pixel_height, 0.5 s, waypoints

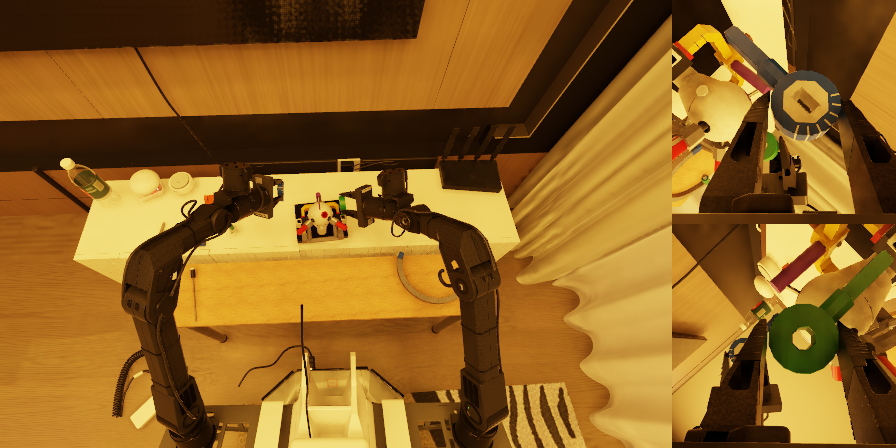R 20 801 467, -75 52 42, 12 72 -68, 40. L -155 751 482, 42 61 68, 6 -76 65, 40. Camera 982, 0 89 45, 100 0 0

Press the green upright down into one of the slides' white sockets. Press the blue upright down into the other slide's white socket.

R344203181500500500460 L292202208493492487460
